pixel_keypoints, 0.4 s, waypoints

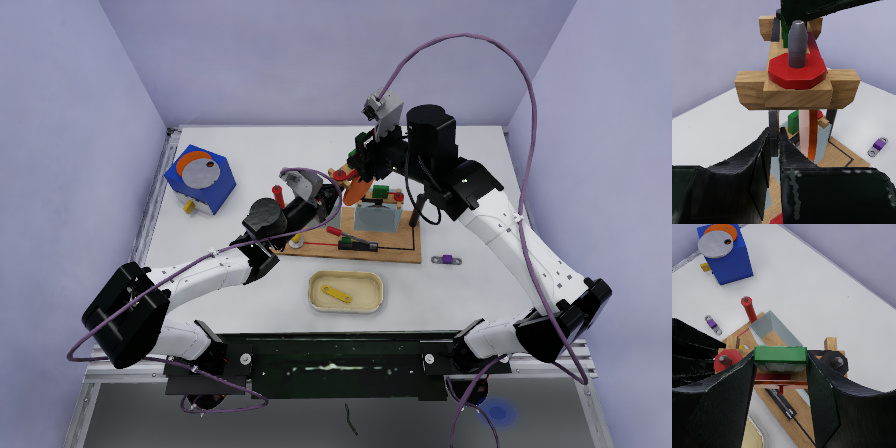R 45 -142 747, -67 -42 61, 71 -61 36, 40. L 4 -82 820, 70 -67 23, 71 62 -35, 6. Camera 942, 0 -50 -86

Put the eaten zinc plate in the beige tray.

R568425500515405503530387496 L459491495502441496496433494
